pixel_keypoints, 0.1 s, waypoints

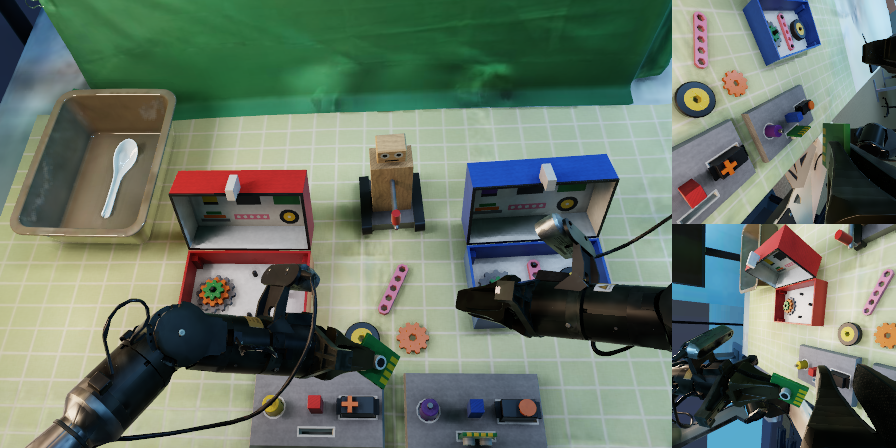R 158 89 655, -75 2 67, 63 34 70, 25. L 28 149 654, 84 19 51, 53 -4 -85, 4. Camera 851, -8 -49 -87

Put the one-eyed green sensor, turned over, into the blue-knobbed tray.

R744608451623566444633596439 L431644482537641474528647468
